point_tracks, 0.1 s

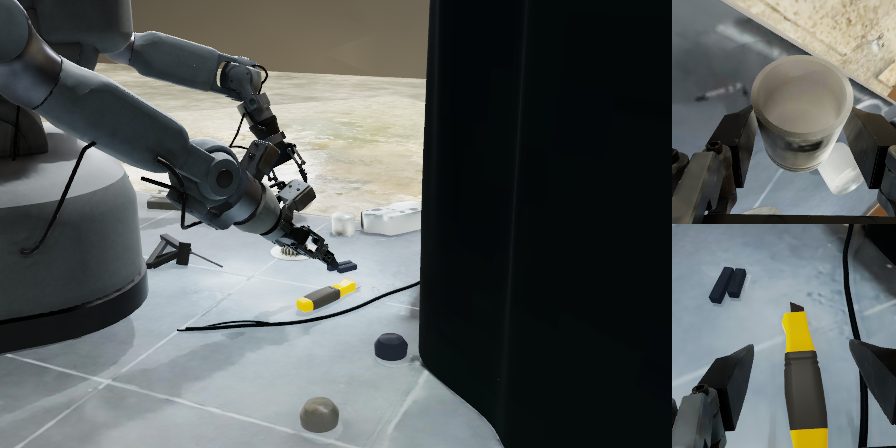R -24 59 1163, 54 46 71, 70 23 -68, 63. L -89 -72 1623, 44 89 15, 89 -45 4, 50. Camera 530, 0 -95 -32
0: (279.3, 227.1, 1.077)
1: (305.2, 252.9, 1.191)
2: (338.9, 265.8, 1.135)
10: (275.2, 147.5, 1.604)
11: (311.4, 186.9, 1.624)
12: (284.7, 200.1, 1.621)

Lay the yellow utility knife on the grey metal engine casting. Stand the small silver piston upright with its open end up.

0: (275.2, 231.6, 1.067)
1: (301.6, 257.6, 1.180)
2: (335.3, 270.8, 1.124)
10: (275.0, 147.6, 1.604)
11: (308.5, 188.3, 1.624)
12: (287.4, 198.9, 1.622)
